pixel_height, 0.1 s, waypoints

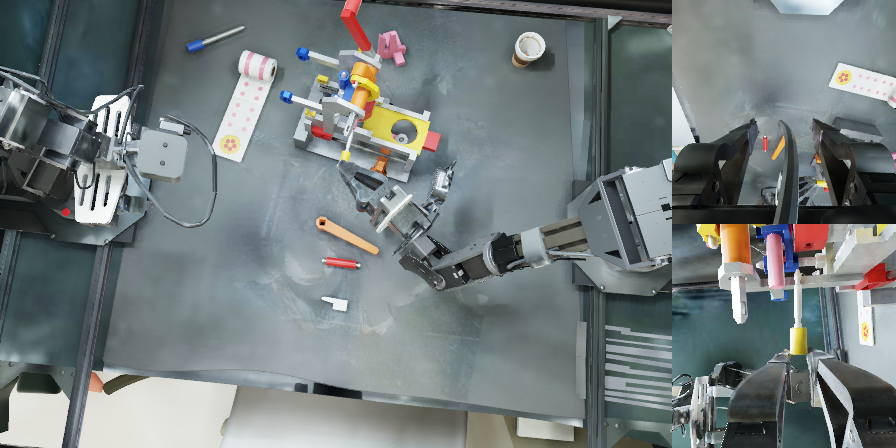R 17 774 234, -66 -2 75, -4 100 -1, 12. L -245 673 182, 23 97 -2, 8 0 100, 48. Camera 919, 1 98 19, 100 -1 0

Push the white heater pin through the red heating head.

R346165140501502498488 L148183245500501500501
